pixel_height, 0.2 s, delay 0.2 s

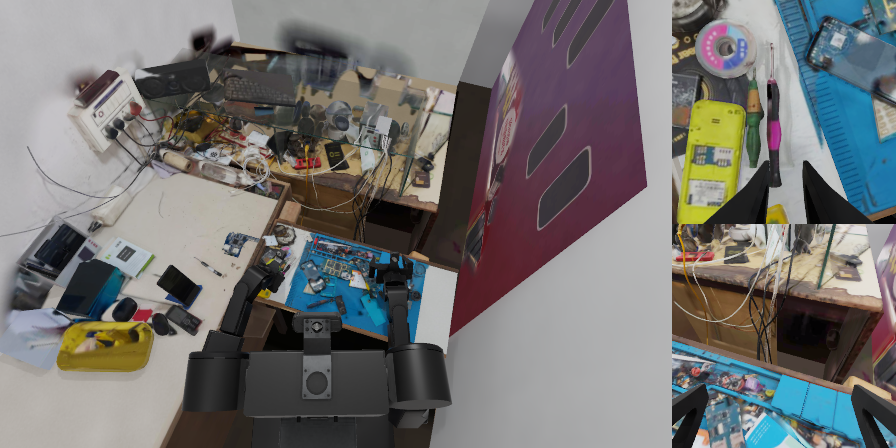R 208 1174 524, -2 40 92, 100 -1 2, 99. L -181 1261 485, 27 89 36, 82 -2 -58, 23. Camera 1314, 2 87 49, 100 -2 0

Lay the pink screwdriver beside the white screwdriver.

R388259138500500500499 L277279037498500503501
